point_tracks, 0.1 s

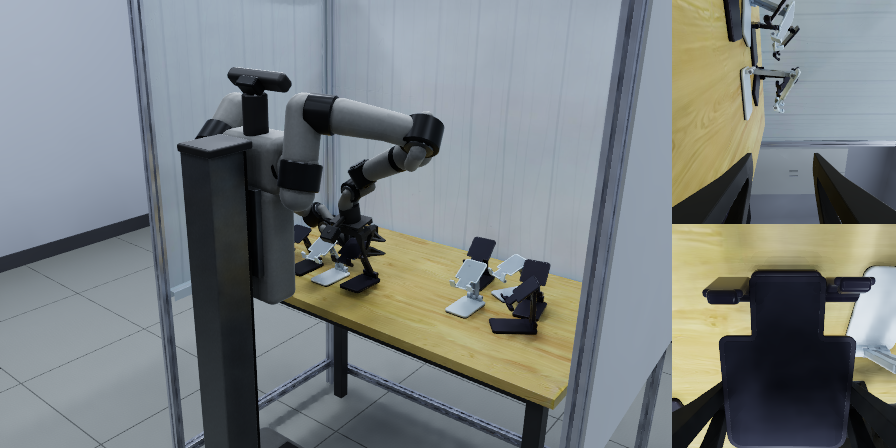R 53 66 1827, 15 87 47, -77 -20 61, 67. L 134 68 1958, 82 19 -53, 0 -94 -34, 38. Camera 821, 0 -94 -34
0: (349.3, 209.6, 1.770)
1: (367.9, 251.4, 1.801)
2: (343.0, 244.4, 1.853)
10: (347.6, 238.7, 2.022)
11: (381.6, 237.7, 1.948)
12: (381.3, 256.0, 1.968)

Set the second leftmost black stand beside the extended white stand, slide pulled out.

0: (348.0, 210.4, 1.773)
1: (364.3, 251.6, 1.808)
2: (343.9, 245.7, 1.852)
